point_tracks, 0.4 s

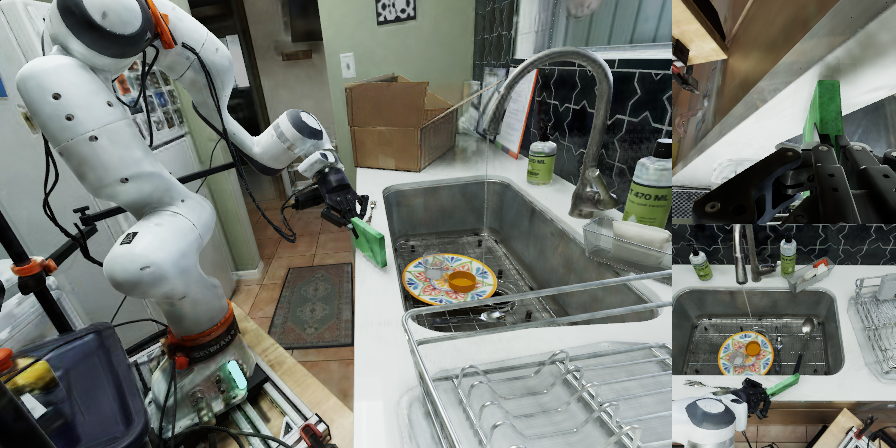R 53 20 771, 42 85 -33, 89 -31 34, 7. Camera 659, -14 -89 -43
0: (336.9, 191.0, 0.811)
1: (353.7, 234.6, 0.767)
2: (363.5, 230.9, 0.776)

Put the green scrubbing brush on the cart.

0: (336.4, 194.3, 0.811)
1: (354.5, 237.7, 0.768)
2: (361.9, 234.9, 0.775)
